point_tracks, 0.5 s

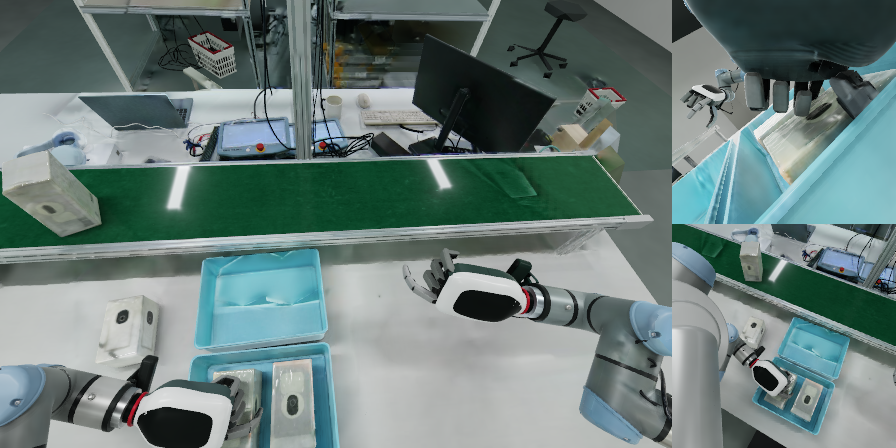R 208 106 667, -54 -22 81, -73 -35 -59, 92, tips 38 56 200, 45 164 207, 32 113 125, 3 132 143, -23 143 118. L -221 406 639, 29 46 84, 95 -22 -21, 96, tips -30 58 201, -37 170 209, -19 114 125, -3 124 104, 16 127 84. Camera 825, 6 -55 -83
0: (473.5, 291.0, 0.570)
1: (438.0, 275.4, 0.699)
2: (411.6, 263.3, 0.634)
3: (0.038, 0.056, 0.200)
4: (0.045, 0.164, 0.207)
5: (0.032, 0.113, 0.125)
6: (0.003, 0.132, 0.143)
7: (-0.023, 0.143, 0.118)
10: (199.8, 410.9, 0.538)
11: (260.3, 403.8, 0.627)
12: (214.5, 408.1, 0.652)
13: (-0.030, 0.058, 0.201)
14: (-0.037, 0.170, 0.209)
15: (-0.019, 0.114, 0.125)
16: (-0.003, 0.124, 0.104)
17: (0.016, 0.127, 0.084)

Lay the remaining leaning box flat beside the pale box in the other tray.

0: (473.5, 291.0, 0.570)
1: (438.5, 275.6, 0.701)
2: (411.2, 263.1, 0.633)
10: (201.7, 410.9, 0.538)
11: (260.7, 404.0, 0.629)
12: (213.9, 408.3, 0.650)
13: (-0.029, 0.059, 0.201)
